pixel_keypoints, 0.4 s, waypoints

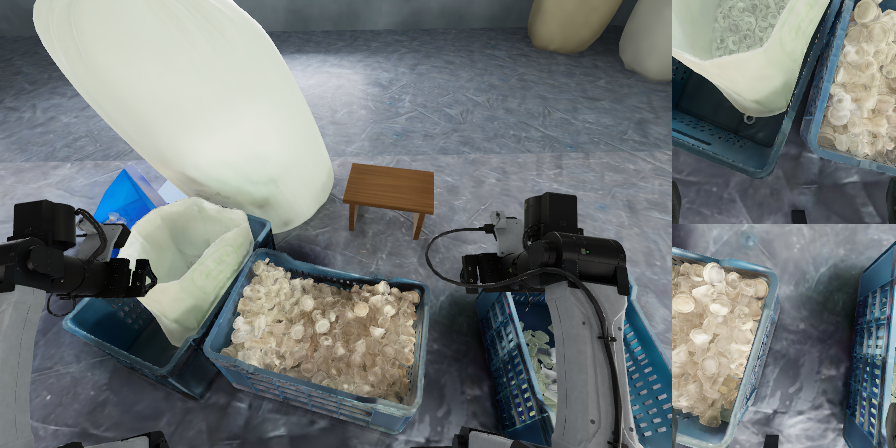R 296 100 621, -1 24 97, 100 -3 2, 98. L -409 112 626, 0 25 97, 100 -3 1, 98. Camera 1156, -1 -67 -74

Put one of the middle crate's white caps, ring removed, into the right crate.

R677571520622583516665576517 L247578508316585505274586509
